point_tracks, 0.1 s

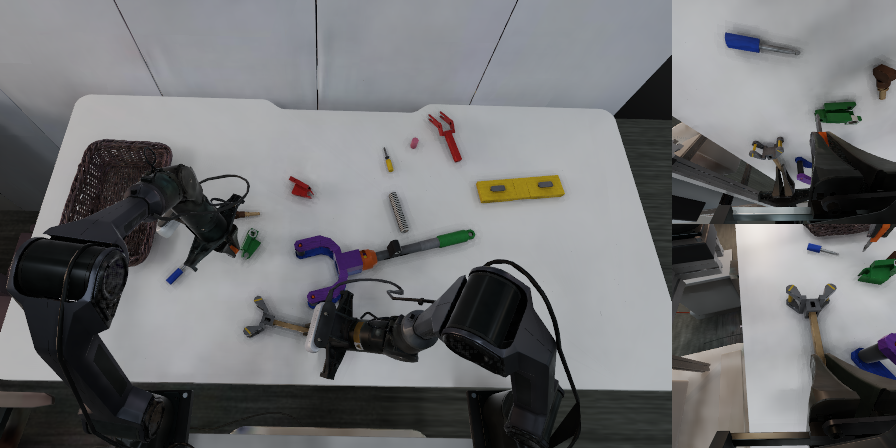R -50 215 869, -72 12 68, 24 -88 41, 9. L -213 50 877, 21 51 83, 46 -80 38, 9. Camera 903, 3 -41 -91
0: (356.4, 334.6, 0.787)
1: (309.3, 338.6, 0.863)
2: (313.1, 324.1, 0.875)
10: (202.9, 217.4, 0.777)
11: (234.7, 242.8, 0.882)
12: (226.7, 254.6, 0.871)

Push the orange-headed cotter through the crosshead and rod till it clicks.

0: (356.5, 334.7, 0.787)
1: (310.0, 336.3, 0.865)
2: (312.6, 326.5, 0.873)
10: (202.0, 246.0, 0.753)
11: (246.9, 271.2, 0.843)
12: (242.3, 280.5, 0.836)
